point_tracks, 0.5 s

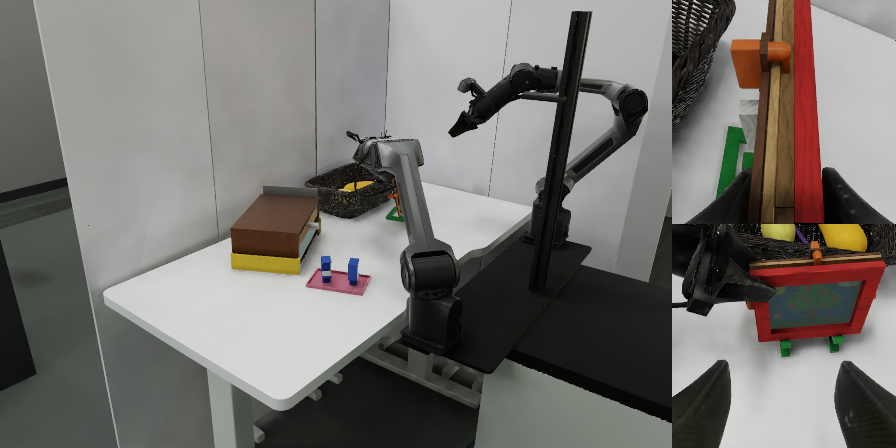R 324 -252 1496, -63 52 58, 47 -34 81, 50. L 175 -131 1607, 44 22 87, 90 -9 -43, 29. Camera 636, 1 -92 -38
0: (492.0, 101.5, 1.426)
1: (452.7, 132.9, 1.467)
2: (460.4, 127.6, 1.524)
10: (381.0, 165.5, 1.502)
11: (404.5, 177.5, 1.596)
12: (388.5, 179.6, 1.617)

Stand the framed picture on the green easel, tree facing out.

10: (379.0, 162.9, 1.495)
11: (406.5, 174.7, 1.584)
12: (383.6, 177.8, 1.614)
